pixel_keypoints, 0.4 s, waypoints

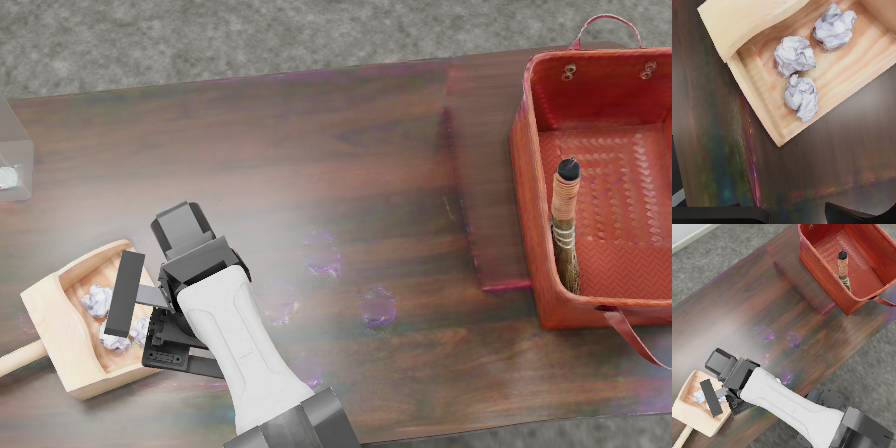R -145 147 1000, -33 39 86, 9 -89 44, 74. Camera 1050, 0 -39 -92

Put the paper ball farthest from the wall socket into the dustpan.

R461697469429768485459668477
